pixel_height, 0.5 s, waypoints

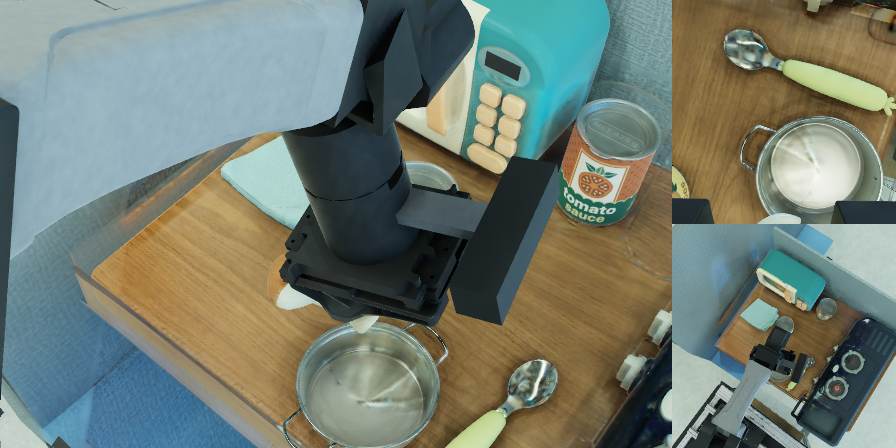R 6 501 329, 25 97 -5, -45 7 -89, 17. Camera 578, 0 79 62, 100 0 0

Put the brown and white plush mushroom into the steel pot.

R363330071500498501483
